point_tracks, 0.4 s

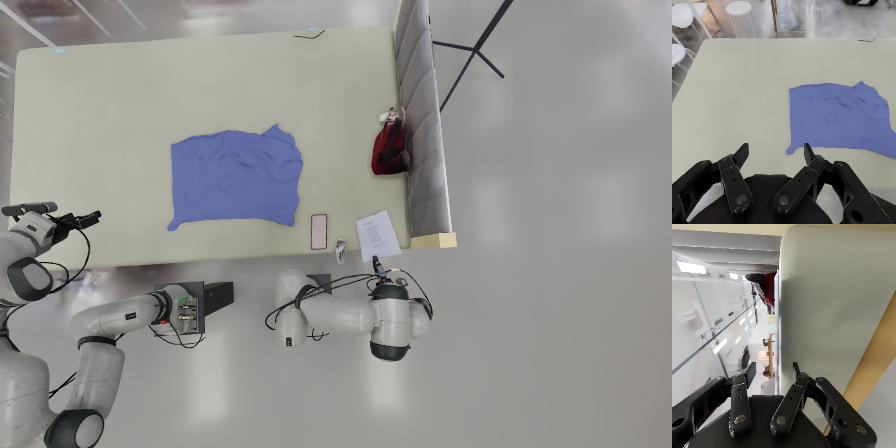R 180 158 1293, -34 -93 15, 1 15 99, 64. L -836 -33 917, -3 -42 91, 100 -7 0, 89. Camera 1315, -1 -10 -100
0: (383.3, 281.8, 1.275)
1: (375.1, 257.1, 1.252)
2: (372.9, 257.7, 1.334)
10: (54.1, 229.8, 0.808)
11: (102.8, 213.0, 0.917)
12: (70.4, 215.4, 0.917)

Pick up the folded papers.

0: (381.7, 279.5, 1.278)
1: (373.4, 254.6, 1.259)
2: (371.7, 255.8, 1.341)
